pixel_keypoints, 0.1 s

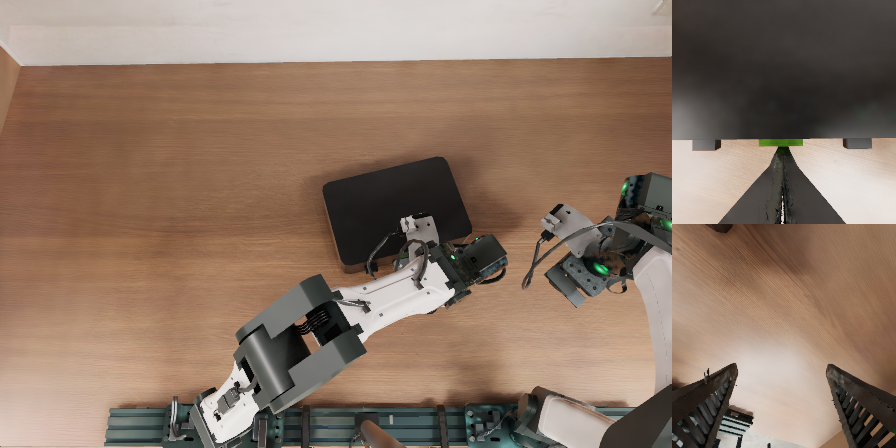R 404 69 785, 8 18 98, 75 -66 6, 94. L 143 75 868, -8 -8 99, 98 -21 6, 0. Camera 886, -2 -35 -93

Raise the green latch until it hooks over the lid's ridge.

R774549500713596500764526500 L594575503579552502568555502
